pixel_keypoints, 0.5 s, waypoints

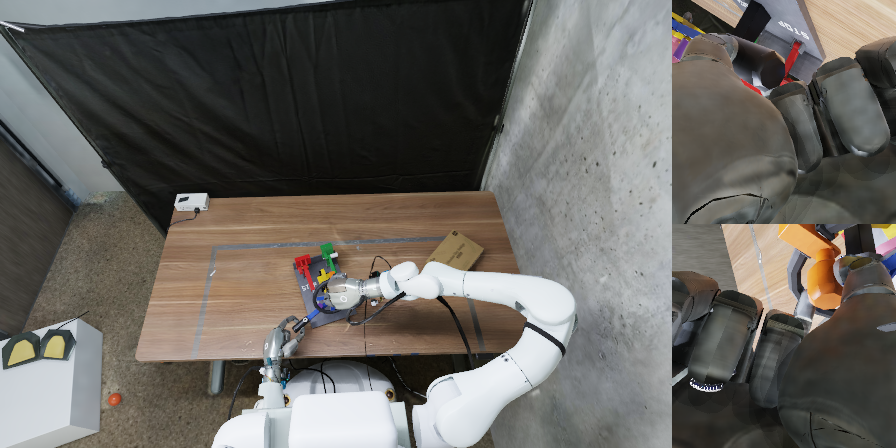R 3 206 1204, -23 -18 96, 96 -19 19, 22, tips -40 -149 230, -39 -181 233, -13 -144 130, 6 -146 130, 25 -150 123. L -124 353 1332, 67 -25 70, -67 -62 41, 21, tips -34 147 234, -35 177 234, -12 143 138, 9 144 134, 28 149 125. Camera 1391, -2 -56 -83

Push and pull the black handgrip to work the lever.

R507620498494600500501598496t500500500i500500500 L438675500463647497466654503t500500500i500500500r500500500l500500500
